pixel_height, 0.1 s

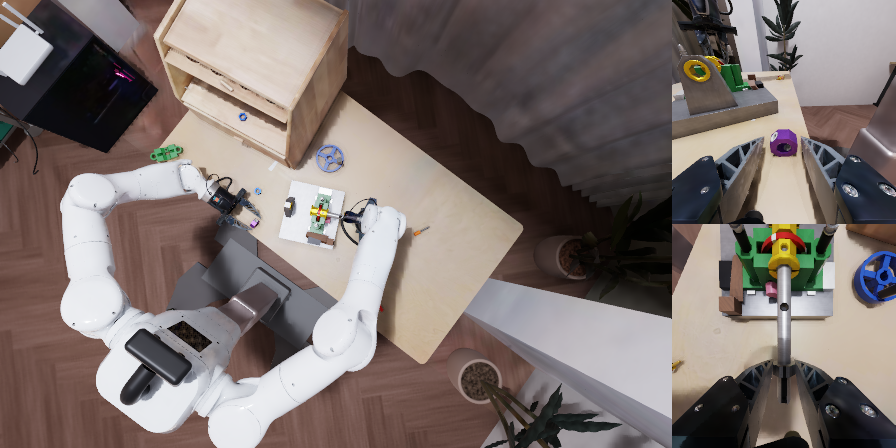R 82 1182 66, -18 98 4, 22 0 97, 26. L -292 1261 70, 75 34 -57, -61 1 -79, 45. Camera 1280, 0 100 5, 100 0 0

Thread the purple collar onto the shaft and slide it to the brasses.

R362222098500500500474 L252222019500500500497
